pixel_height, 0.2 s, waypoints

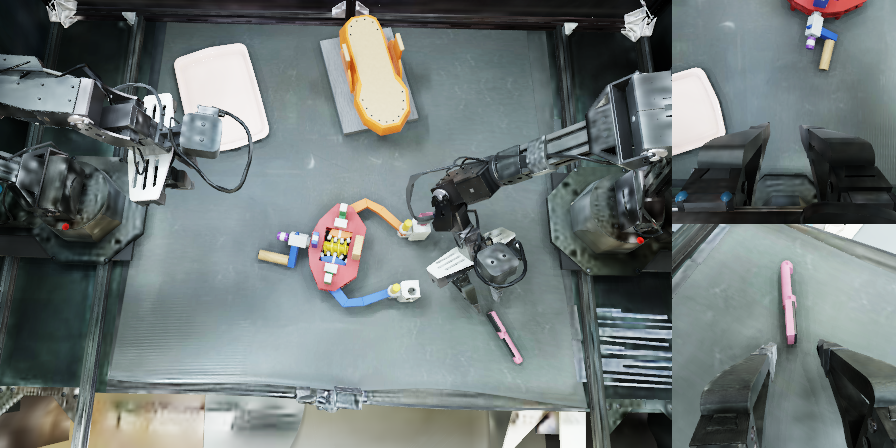R 265 900 124, 39 57 -72, -88 1 -47, 31. L -212 738 292, 32 95 -1, -2 0 -100, 25. Camera 937, 1 96 28, 100 -1 0

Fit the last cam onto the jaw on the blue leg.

R489305034500499499501 L191174199500500500501
